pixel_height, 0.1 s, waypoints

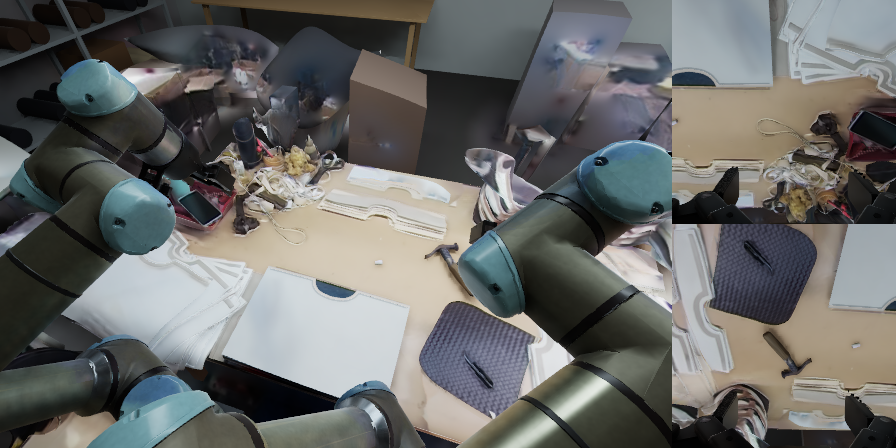R 304 453 370, 14 88 46, -96 1 27, 88. L -265 450 544, 12 88 46, -95 -3 31, 87. Camera 866, 0 72 69, 100 0 0

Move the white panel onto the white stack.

R504254404 L213190407
